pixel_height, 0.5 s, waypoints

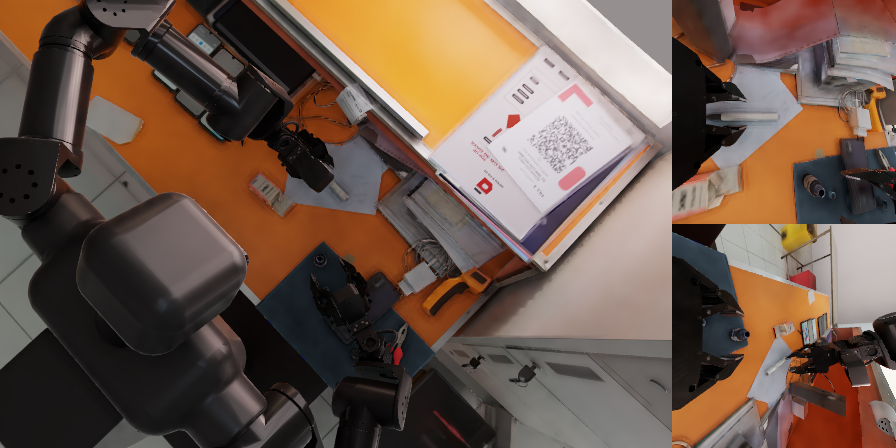R -15 1250 131, -41 50 76, 88 0 48, 59. L -32 1267 354, 42 90 -12, -70 24 -67, 37. Camera 1317, 0 98 18, 100 0 0

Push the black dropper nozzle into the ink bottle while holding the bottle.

R329272066500500500501 L308163079500500499515
